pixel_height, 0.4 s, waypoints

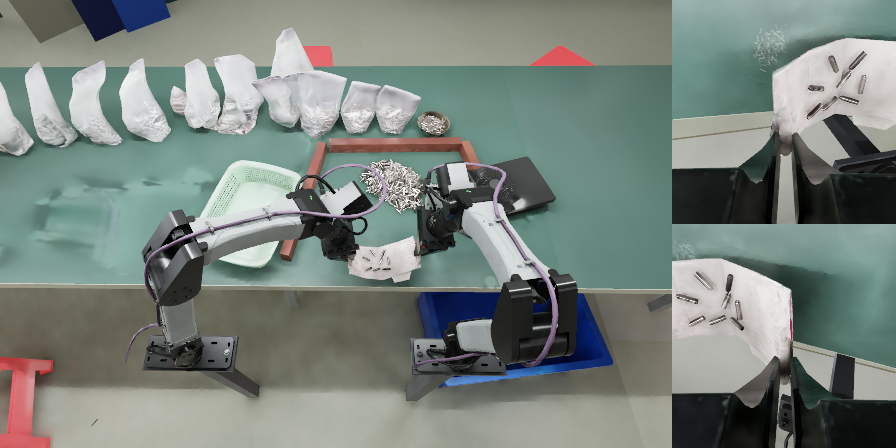R 184 842 408, -30 93 22, 95 29 7, 8. L 16 843 397, 26 93 27, 95 -29 8, 8. Camera 943, -1 87 50, 100 2 0

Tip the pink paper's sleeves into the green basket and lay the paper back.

R411246112500500500492 L339250111500500501492
